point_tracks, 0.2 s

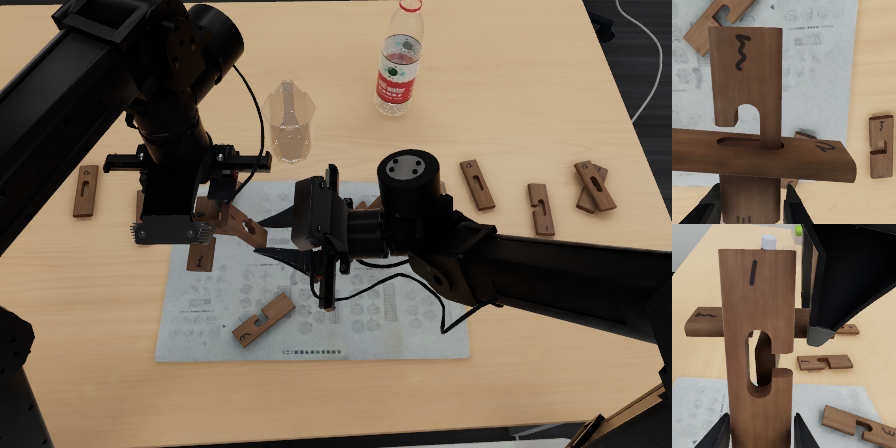R -82 17 618, -98 5 20, 3 -94 35, 28. L -151 -25 605, 4 52 85, -100 -2 6, 28. Camera 704, 3 -47 -88
0: (367.2, 234.0, 0.594)
1: (266.0, 257.6, 0.610)
2: (268.9, 219.6, 0.627)
10: (175.4, 133.9, 0.502)
11: (186.5, 202.6, 0.606)
12: (226.9, 203.3, 0.603)

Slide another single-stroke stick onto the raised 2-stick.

0: (366.4, 236.3, 0.601)
1: (267.3, 248.4, 0.622)
2: (268.5, 232.6, 0.629)
10: (175.5, 134.0, 0.502)
11: (198.1, 202.8, 0.605)
12: (215.4, 203.1, 0.604)
